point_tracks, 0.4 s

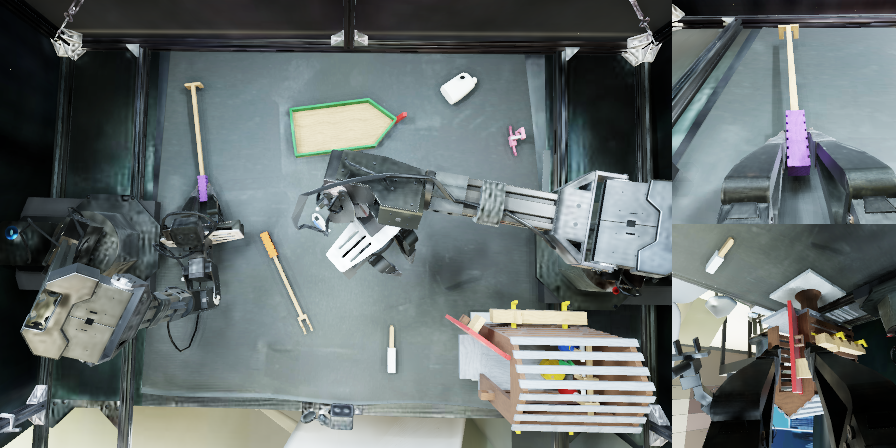R 101 61 645, 43 52 74, 75 -67 4, 18. L -268 -69 858, -10 -94 31, 99 -11 -2, 16. Camera 870, -2 -7 -100
0: (373.3, 222.7, 0.557)
1: (393.0, 272.3, 0.645)
2: (411.4, 255.7, 0.646)
10: (203.7, 247.0, 0.821)
11: (212.3, 188.9, 0.858)
12: (194.8, 190.9, 0.859)

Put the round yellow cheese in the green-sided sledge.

0: (373.3, 222.7, 0.557)
1: (392.6, 272.5, 0.645)
2: (411.5, 255.5, 0.646)
10: (191.9, 263.6, 0.756)
11: (210.2, 201.6, 0.794)
12: (199.7, 200.6, 0.794)
